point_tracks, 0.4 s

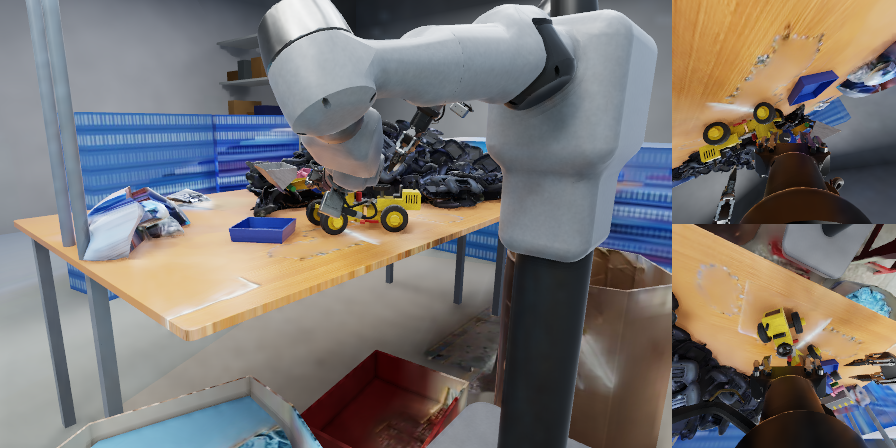R 158 -154 1205, -46 80 37, -37 21 -90, 63. L -39 -81 1051, -25 9 96, -91 -35 -21, 49. Camera 295, 0 -97 -23
0: (416.0, 130.2, 1.160)
1: (396.8, 167.2, 1.242)
2: (389.1, 169.9, 1.167)
10: (332.1, 181.4, 0.936)
11: (306.9, 185.3, 1.044)
12: (333.0, 195.9, 1.058)

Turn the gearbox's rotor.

0: (415.9, 130.3, 1.160)
1: (396.8, 167.3, 1.243)
2: (389.0, 170.0, 1.167)
10: (355.1, 181.6, 0.940)
11: (320.2, 177.8, 1.035)
12: (344.6, 189.4, 1.063)
